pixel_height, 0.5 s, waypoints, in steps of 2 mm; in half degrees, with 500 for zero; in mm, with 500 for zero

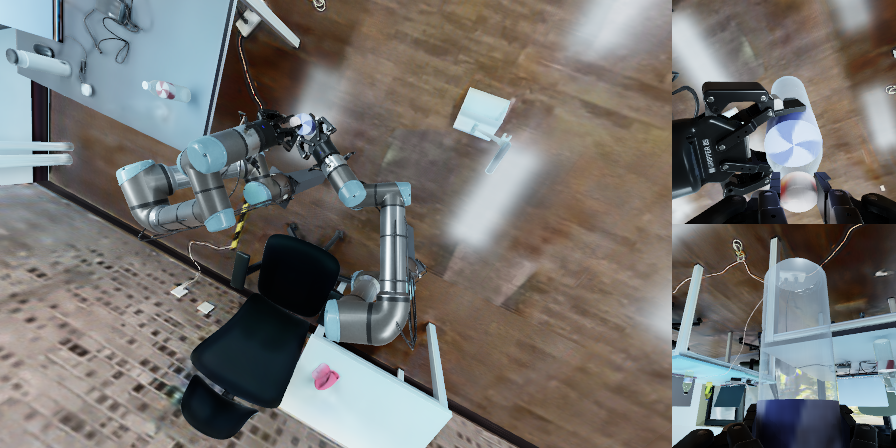R -336 881 74, -62 38 69, -74 0 -67, 64. L -336 788 69, 31 90 29, -68 0 74, 31. Camera 1954, -24 93 -27, 97 25 0

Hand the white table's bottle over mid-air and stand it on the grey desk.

R305124537501500500523 L293120582500498500469
